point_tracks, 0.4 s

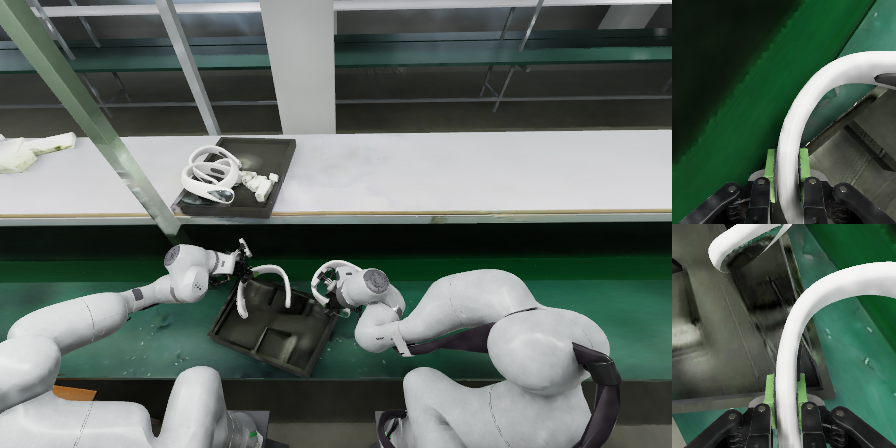R -29 294 981, -40 42 82, 50 -64 58, 19. L -338 196 1096, 48 29 83, 56 62 -54, 21. Camera 1078, -2 -66 -75
0: (341.9, 297.6, 0.883)
1: (325.5, 308.1, 0.970)
2: (330.9, 299.6, 0.992)
10: (230.4, 267.2, 0.997)
11: (256.0, 275.3, 1.085)
12: (252.1, 268.2, 1.107)

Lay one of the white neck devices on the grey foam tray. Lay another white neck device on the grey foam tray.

0: (330.6, 306.1, 0.859)
1: (315.7, 313.8, 0.950)
2: (318.5, 308.9, 0.962)
10: (219.3, 268.4, 0.979)
11: (246.9, 275.7, 1.064)
12: (245.7, 271.8, 1.076)
